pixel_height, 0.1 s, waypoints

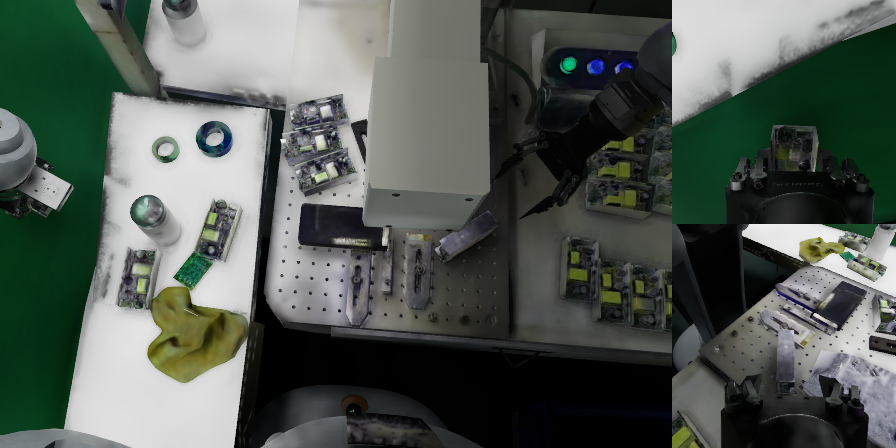R 271 867 328, -57 74 -34, -52 0 85, 69. L -496 921 353, -27 95 18, -43 5 -90, 51. Camera 973, 0 95 31, 100 0 0

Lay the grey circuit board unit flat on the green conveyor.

R511197107500500499501 L036200024500501511484
